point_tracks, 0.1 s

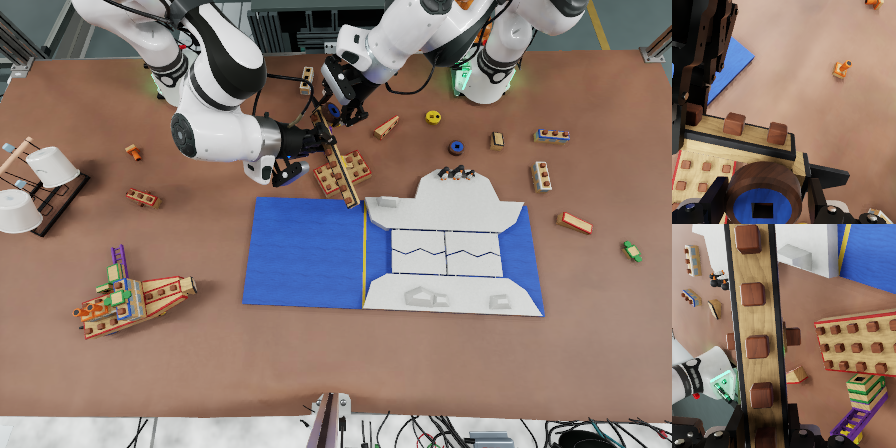R -22 -197 793, 66 -14 74, -68 32 66, 32. L -15 -277 806, -51 25 82, -50 -86 -5, 60. Camera 936, -2 -33 -94
0: (289.8, 141.4, 0.704)
1: (334.4, 138.5, 0.775)
2: (320.3, 148.9, 0.810)
10: (356.8, 83.5, 0.707)
11: (321.7, 98.8, 0.804)
12: (337.9, 127.0, 0.808)

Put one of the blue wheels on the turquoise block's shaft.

0: (288.6, 142.2, 0.706)
1: (328.5, 142.8, 0.789)
2: (323.1, 146.7, 0.802)
10: (358.1, 83.0, 0.704)
11: (322.3, 98.4, 0.801)
12: (338.9, 126.8, 0.805)
